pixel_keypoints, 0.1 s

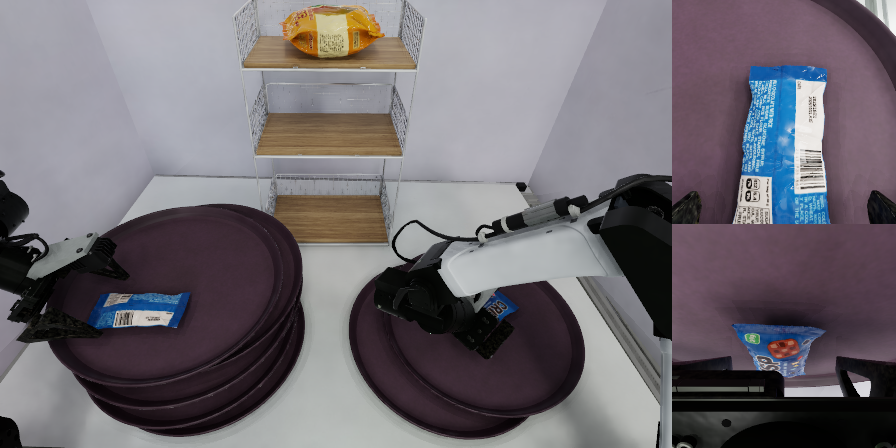R 257 164 625, 62 20 76, -58 -53 62, 95. L -332 113 494, 67 51 54, 7 68 -73, 95. Camera 589, 1 -75 -66

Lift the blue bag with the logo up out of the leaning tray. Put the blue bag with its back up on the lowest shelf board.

R615633500665666503615604497 L175562500256669504287572497
